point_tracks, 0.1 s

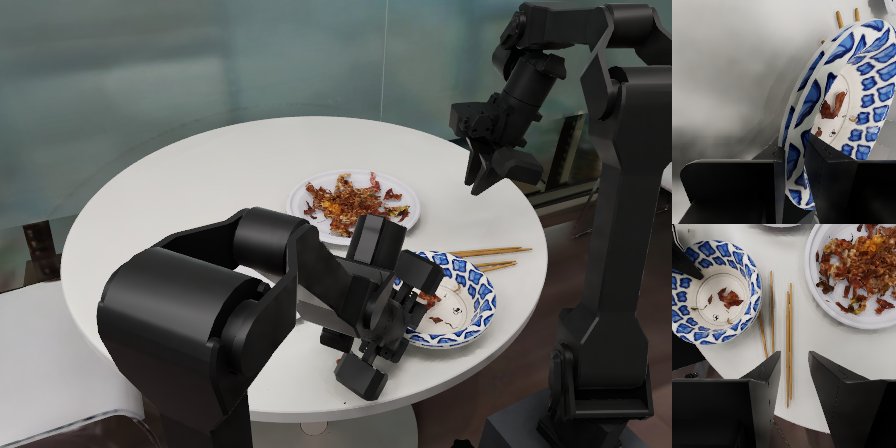R 212 -62 788, -33 79 52, -13 -59 80, 25. L 99 148 705, 44 31 84, 49 -87 7, 7. Camera 558, 0 -81 -59
0: (514.1, 113.1, 0.725)
1: (479.7, 191.4, 0.770)
2: (469.4, 176.1, 0.806)
10: (375.0, 317.5, 0.604)
11: (412.6, 322.7, 0.706)
12: (403.0, 340.4, 0.704)

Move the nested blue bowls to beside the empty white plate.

0: (514.1, 113.4, 0.725)
1: (479.8, 191.8, 0.770)
2: (469.4, 176.2, 0.806)
10: (374.8, 317.3, 0.604)
11: (411.2, 325.1, 0.706)
12: (404.2, 338.0, 0.704)
